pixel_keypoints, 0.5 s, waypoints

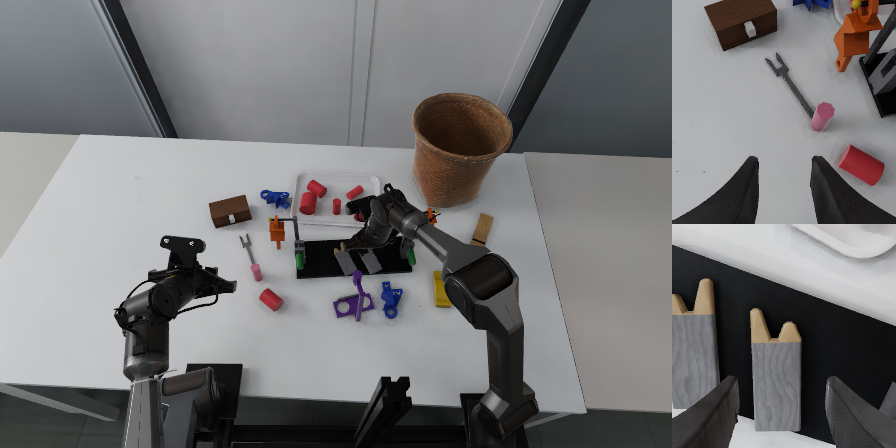R 90 58 1015, -8 43 90, 92 -32 23, 52. L -266 99 817, 8 -13 99, 99 13 -6, 32. Camera 937, 2 -56 -83

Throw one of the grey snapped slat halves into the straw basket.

R542504500519541499547525501 L346597500386574500360568500
